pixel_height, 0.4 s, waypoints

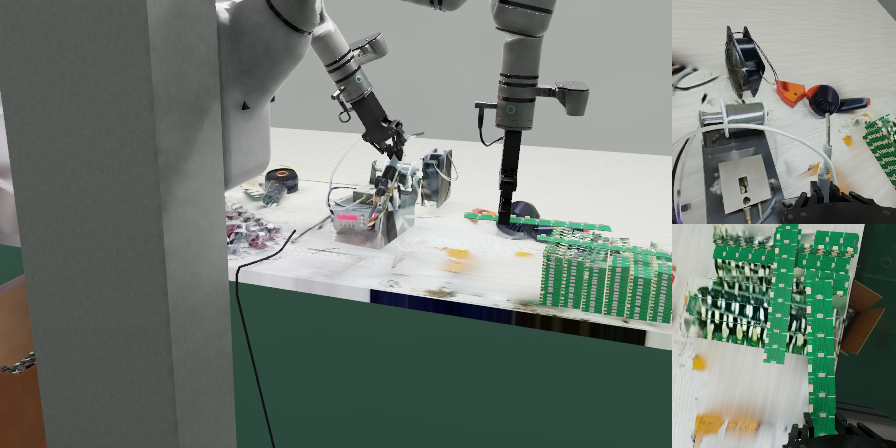R 264 345 1167, -4 100 1, -18 0 -98, 30. L 112 307 1428, 52 85 10, 65 -31 -69, 13. Camera 487, 0 30 95, 100 0 0

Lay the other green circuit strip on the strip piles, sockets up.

R564228123501515502480 L395158174501501500487
